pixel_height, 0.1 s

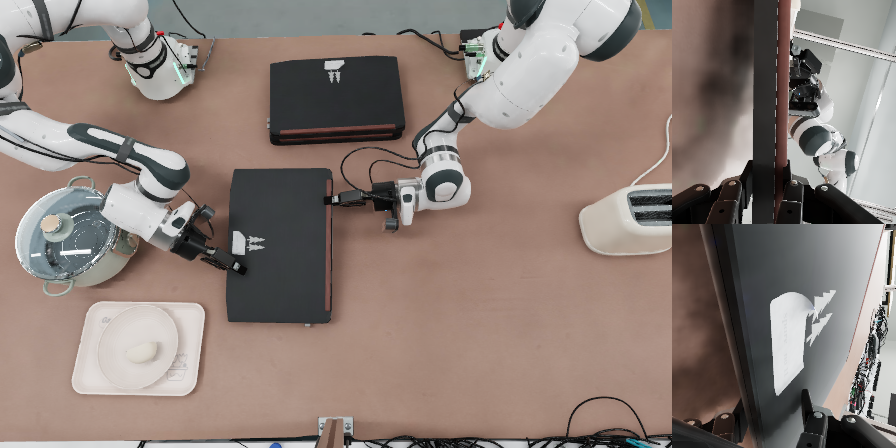R -267 1008 236, 77 53 -36, 50 -85 -17, 46. L -36 958 409, -100 4 -7, -3 -97 -24, 28. Camera 1052, -2 94 34, 100 2 0

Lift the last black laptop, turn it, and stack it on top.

R240268095491499503460 L333202104483499505472
